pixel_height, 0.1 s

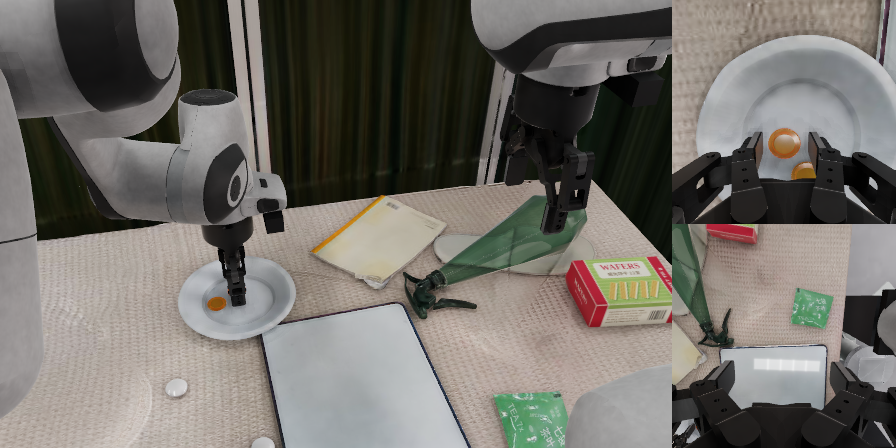R 213 416 558, 1 100 -2, 21 -2 -98, 85. L -157 705 726, 1 100 -1, 22 -1 -97, 41. Camera 726, 0 62 78, 100 0 0

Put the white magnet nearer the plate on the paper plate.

L227282052500500500511
